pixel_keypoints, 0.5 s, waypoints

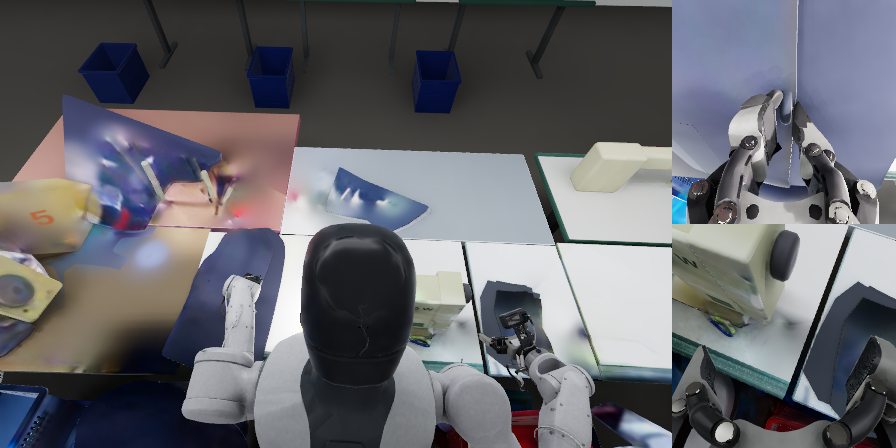R 483 310 1065, -25 -31 92, 95 -28 17, 121. L -342 336 1325, -19 51 84, 93 37 -2, 8. Camera 1301, 0 -57 -82

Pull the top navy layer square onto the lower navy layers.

L409618498413634498408632498
